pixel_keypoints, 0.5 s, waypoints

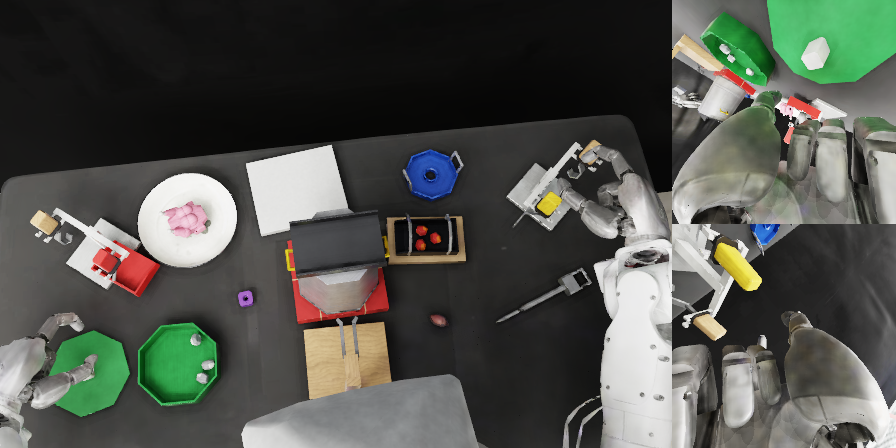R 368 -77 957, -58 -44 68, -73 66 -20, 44, tips -45 -68 200, -43 -121 199, -19 -77 100, 0 -79 94, 19 -84 81. L -401 192 987, 48 -5 88, -50 -84 22, 45, tips -47 72 199, -45 125 199, -17 76 101, 2 78 95, 21 81 85. Camera 1073, 0 -32 -95

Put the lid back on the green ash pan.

R809476500752405501723448500t500500500i500500500 L171732505235688508245751502t500500500i500500500
